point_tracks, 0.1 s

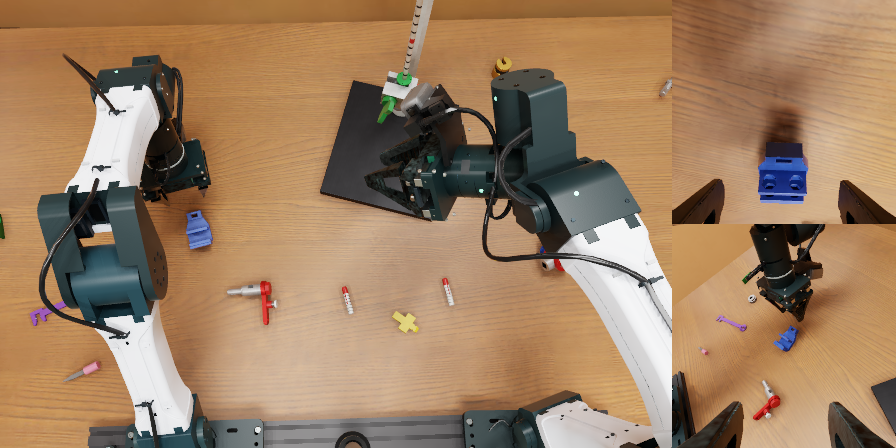R 54 -64 668, -84 -7 53, 45 -65 62, 44. L -244 -46 921, 4 50 87, 96 -26 10, 57. Camera 928, 0 -32 -95
0: (482.7, 171.5, 0.604)
1: (371.3, 186.0, 0.649)
2: (392.8, 154.0, 0.688)
10: (162.2, 150.2, 0.818)
11: (208.2, 189.5, 0.925)
12: (161.4, 201.7, 0.917)

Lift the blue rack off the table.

0: (482.1, 170.9, 0.606)
1: (371.3, 185.4, 0.651)
2: (392.4, 154.3, 0.690)
10: (166.7, 157.2, 0.838)
11: (212.3, 196.3, 0.944)
12: (165.8, 208.0, 0.937)
